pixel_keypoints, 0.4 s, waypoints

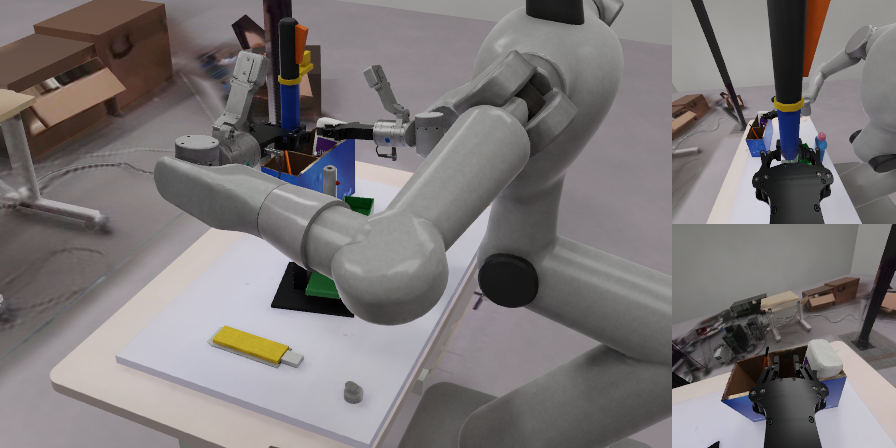R -20 -211 1679, -84 -11 54, 54 -29 79, 27. L -76 -156 1235, 44 -33 83, 89 25 -38, 29. Camera 935, 0 -84 -54

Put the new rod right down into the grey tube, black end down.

R488363470451372497467369488 L416386500459361504449357496
